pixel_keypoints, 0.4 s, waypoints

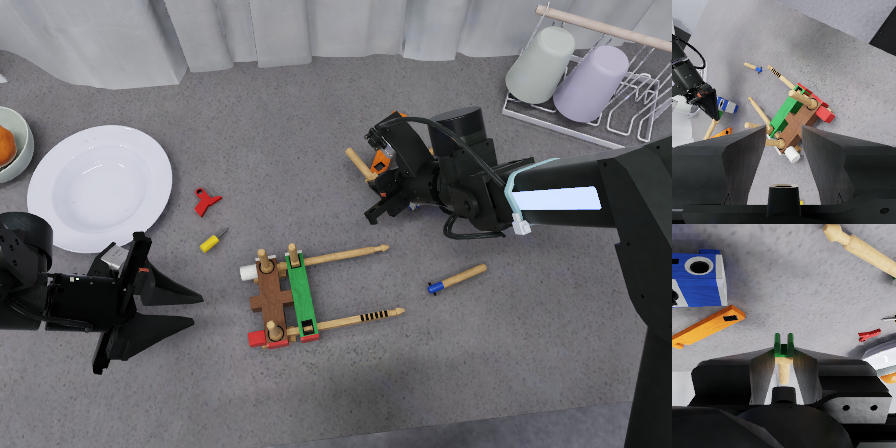R 62 -62 750, -56 -9 83, -72 55 -42, 16. L -170 100 585, 79 16 60, -41 85 32, 32. Camera 756, 1 -38 -92

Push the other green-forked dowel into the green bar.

R583476454508478423503495430 L246623472356634488372600451
